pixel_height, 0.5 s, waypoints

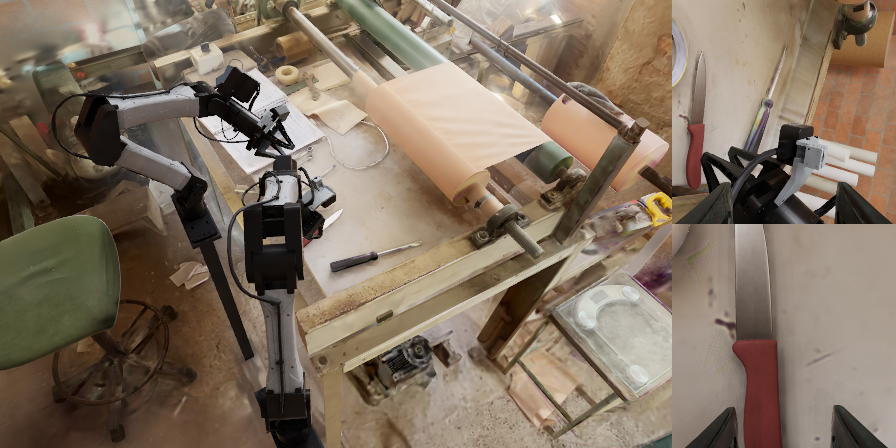R -65 890 722, 31 92 25, 71 -5 -70, 44. L -130 743 857, 81 47 -35, 43 -88 -19, 49. Camera 937, 0 77 64, 100 1 0

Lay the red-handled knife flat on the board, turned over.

R312218088506500501501 L286151194500500500501
